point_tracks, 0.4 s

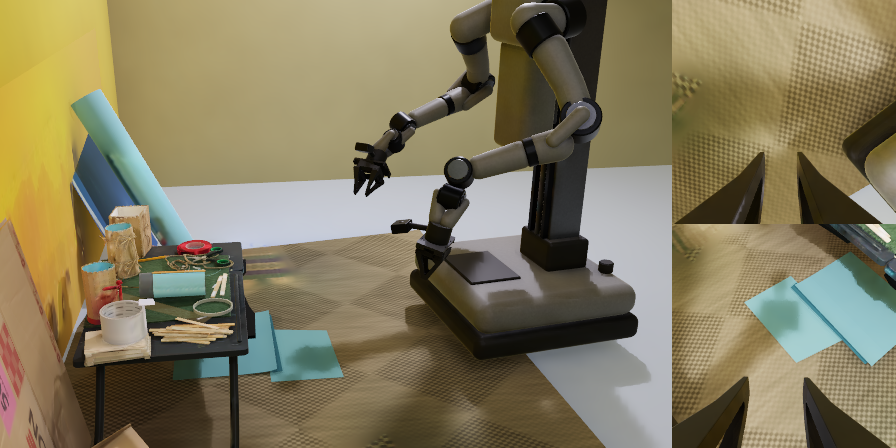R 73 -93 2120, -38 83 -40, -87 -18 46, 34. L 213 116 1750, -20 88 42, 43 -31 85, 20. Base. Camera 820, 0 -94 -34
0: (376.7, 157.8, 2.168)
1: (370.0, 193.0, 2.108)
2: (353.3, 190.0, 2.132)
10: (439.8, 228.2, 1.699)
11: (429.5, 270.0, 1.767)
12: (424.0, 276.4, 1.733)
base: (0.000, 0.000, 0.000)

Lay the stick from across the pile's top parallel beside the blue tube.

0: (376.7, 157.8, 2.168)
1: (369.9, 193.0, 2.108)
2: (353.3, 190.0, 2.132)
10: (439.9, 228.2, 1.699)
11: (429.6, 270.0, 1.767)
12: (424.0, 276.4, 1.732)
base: (0.020, 0.000, -0.005)
